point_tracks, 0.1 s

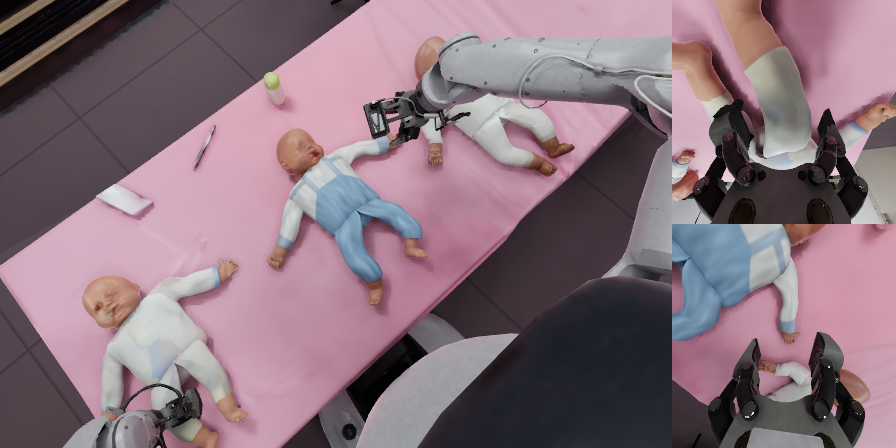R 126 -225 844, -42 20 89, -27 -96 8, 71. L -356 415 794, 1 25 97, -91 40 -9, 94. Camera 924, 0 -25 -97
0: (421.5, 103.6, 0.738)
1: (395.0, 146.9, 0.841)
2: (384.0, 110.7, 0.848)
10: (147.7, 426.9, 0.678)
11: (151.2, 422.3, 0.789)
12: (200.2, 399.5, 0.800)

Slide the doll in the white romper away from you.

0: (421.5, 103.7, 0.738)
1: (395.0, 147.1, 0.841)
2: (383.9, 110.7, 0.848)
10: (136.2, 432.3, 0.643)
11: (141.3, 426.5, 0.754)
12: (192.8, 402.5, 0.765)
